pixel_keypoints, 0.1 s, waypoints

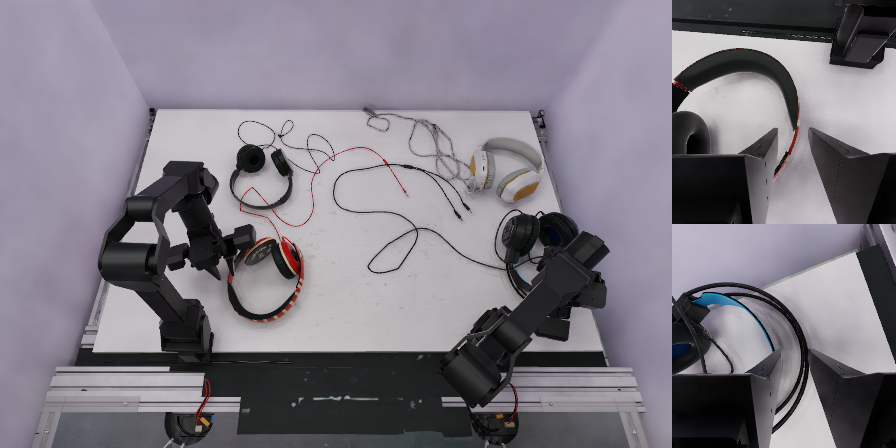R 474 161 951, 42 33 84, -24 94 -25, 24. L -243 107 964, 25 82 52, -96 28 2, 27. Camera 959, 1 -50 -86

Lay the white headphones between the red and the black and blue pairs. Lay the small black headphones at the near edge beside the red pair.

R735559441732566450731593449 L355482449376546472393535473
